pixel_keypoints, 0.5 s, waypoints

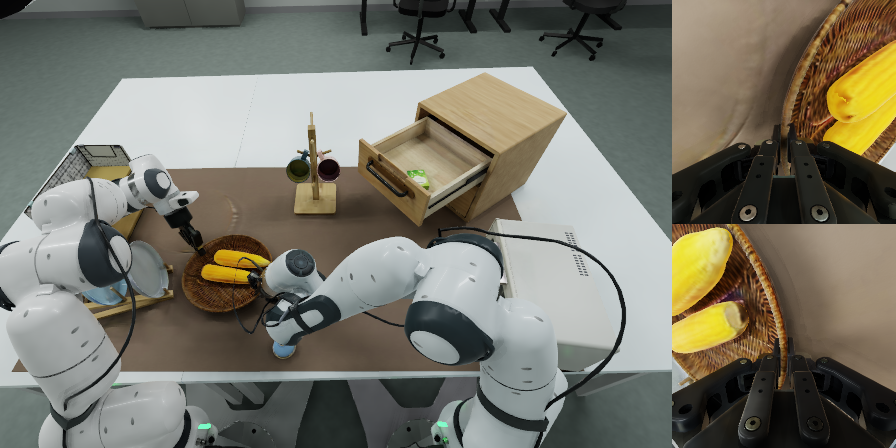R -240 216 1020, -47 38 80, 71 70 8, 9. L -461 94 1120, 36 84 40, 68 6 -73, 9. Camera 961, -2 -62 -79

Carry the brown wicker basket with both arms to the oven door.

R428561406414576415419582415 L334464420355514425353513419
